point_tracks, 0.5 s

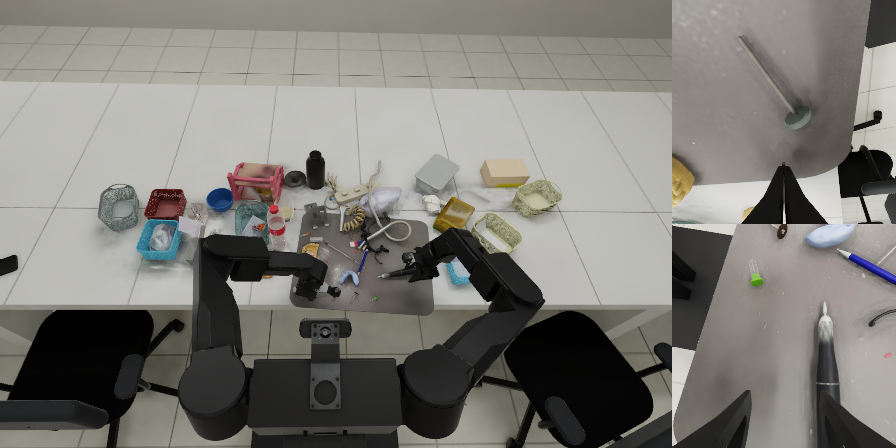R 249 169 1266, -52 56 64, -19 -81 56, 45. L -112 229 1281, -31 47 83, -25 80 -55, 1. Camera 1212, 3 -57 -82
0: (434.3, 256.1, 1.189)
1: (412.8, 282.8, 1.248)
2: (407.0, 265.8, 1.284)
10: (312.2, 278.9, 1.181)
11: (302.3, 293.8, 1.275)
12: (304.1, 288.4, 1.286)

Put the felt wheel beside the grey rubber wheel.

0: (434.3, 256.2, 1.189)
1: (412.8, 282.9, 1.248)
2: (407.0, 265.7, 1.285)
10: (315.6, 282.5, 1.186)
11: (304.9, 296.9, 1.279)
12: (306.8, 291.7, 1.290)
